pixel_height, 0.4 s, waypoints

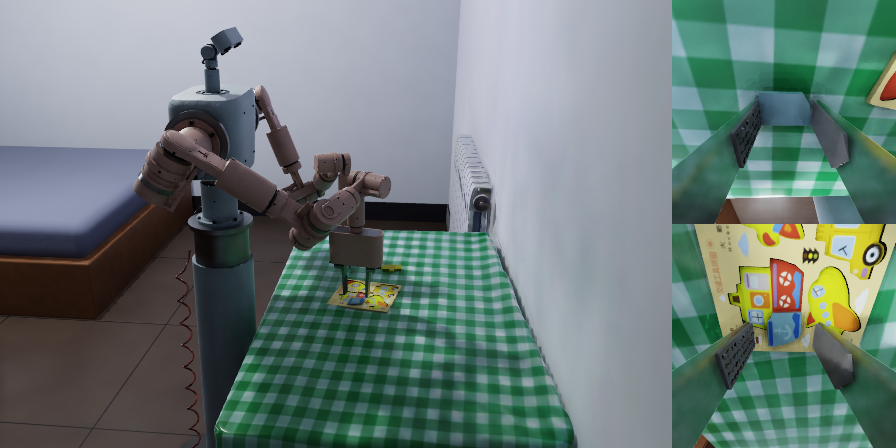R 57 828 1721, 2 100 3, 95 -1 -30, 57. L 31 847 1968, 0 100 -3, -11 -3 -99, 48. Camera 869, 0 34 94, 100 0 0

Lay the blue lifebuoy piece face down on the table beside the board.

R357291039497500500501 L345263017501500500495
